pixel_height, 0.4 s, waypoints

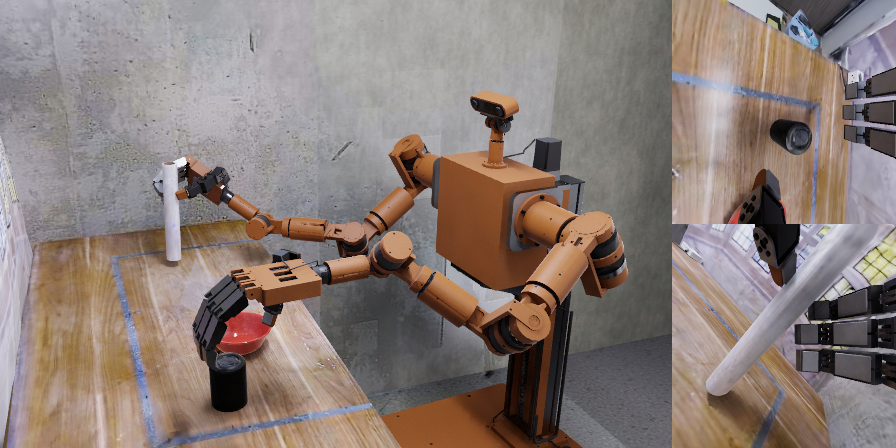R -499 668 2087, -39 41 -82, 79 -30 -53, 29, tips -135 -51 132, -148 -105 126, -104 -116 122, -81 -139 110. L -166 730 1347, 3 98 17, -34 17 -93, 121, tips -132 38 143, -217 178 106, -191 209 105, -162 233 93. Base. Camera 899, 0 34 94, 100 0 0

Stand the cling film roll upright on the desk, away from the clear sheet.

R172198221500500497499t500500500i500500501m500500500r501501500 L258330169500500500500t500500500i500500500m501499501r500500500 B500500500
